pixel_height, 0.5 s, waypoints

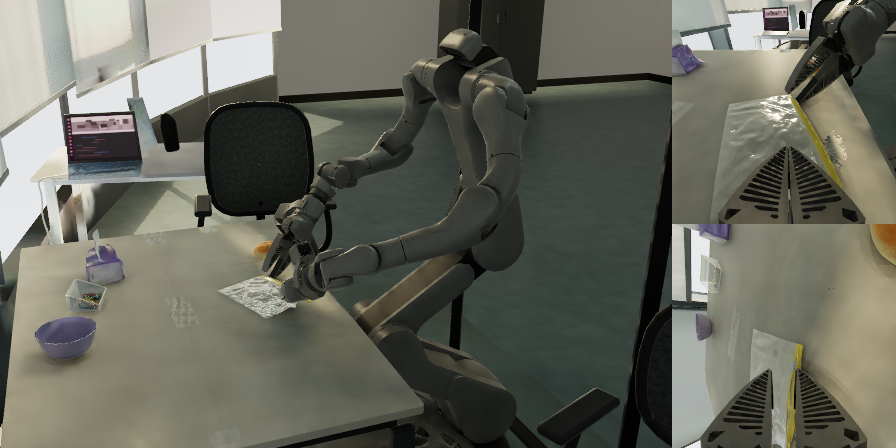R -180 803 1827, -50 65 -58, 43 76 48, 30. L -134 814 1692, -39 55 74, 89 2 46, 0. Camera 834, 0 34 94, 100 0 0

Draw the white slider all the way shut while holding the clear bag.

R267269031500500500499 L287300008499500497500
